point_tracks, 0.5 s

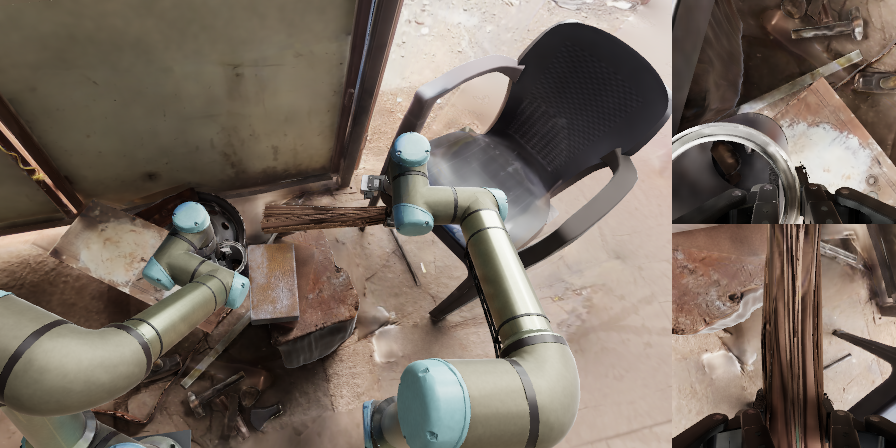R 140 -22 1121, -3 39 92, 12 -91 39, 42. L -355 128 1221, -10 47 88, -90 34 -28, 15. Camera 1188, 9 -47 -88
0: (396.3, 194.8, 1.010)
1: (388.0, 226.4, 1.108)
2: (389.6, 205.0, 1.133)
10: (205.3, 251.5, 1.115)
11: (206.6, 270.9, 1.216)
12: (218.6, 266.3, 1.226)

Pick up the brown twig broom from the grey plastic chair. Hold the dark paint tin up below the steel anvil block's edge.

0: (368.3, 217.5, 1.067)
1: (360.4, 234.1, 1.178)
2: (364.5, 227.5, 1.185)
10: (205.4, 251.5, 1.115)
11: (209.2, 269.9, 1.218)
12: (216.0, 267.3, 1.224)
